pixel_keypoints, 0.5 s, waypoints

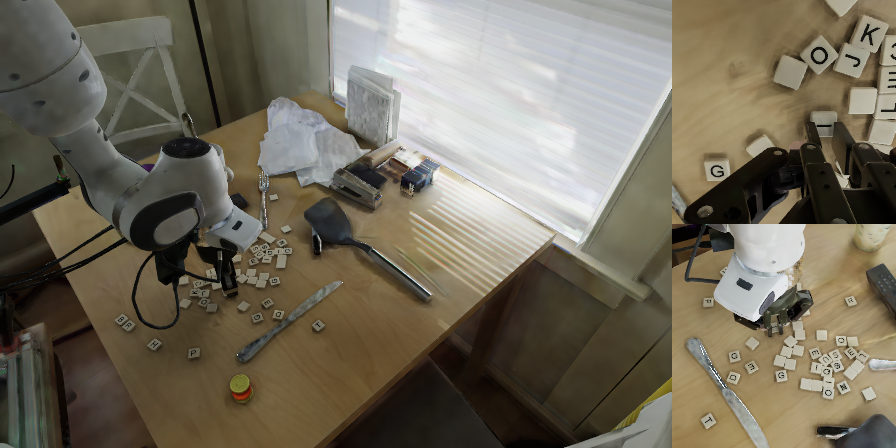R -213 129 893, 2 71 70, -38 -65 66, 17. Camera 732, -1 -71 -70

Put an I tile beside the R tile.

R356537455371605464373592453
